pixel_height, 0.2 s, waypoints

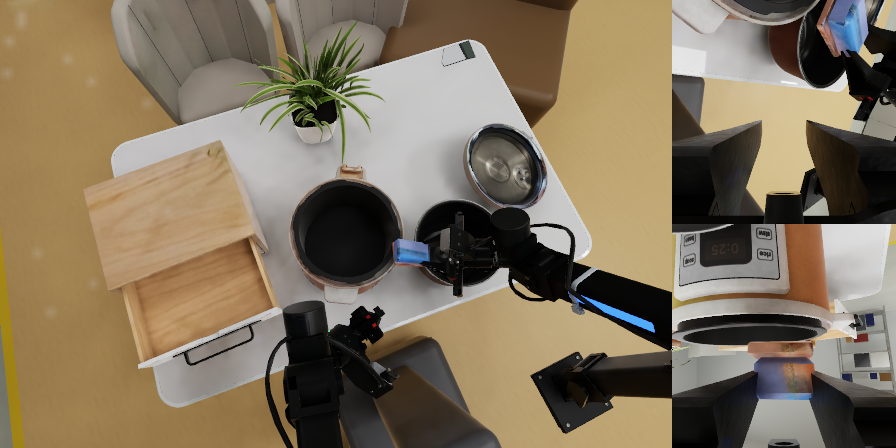R 180 791 167, -89 44 9, -13 -6 -99, 35. L 62 727 25, 56 75 36, 59 -66 46, 33. Camera 1064, 0 96 28, 100 0 0

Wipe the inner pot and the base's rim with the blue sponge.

R450251262496505504465 L370323337500500500501
